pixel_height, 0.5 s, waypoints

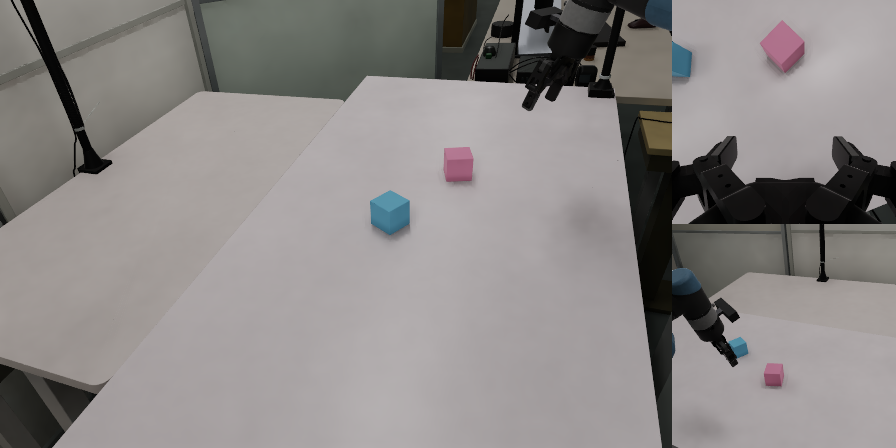R 376 425 968, -27 96 12, 73 12 67, 85. Camera 647, -5 58 81, 100 8 0

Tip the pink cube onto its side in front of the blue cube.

R488131113534441546500
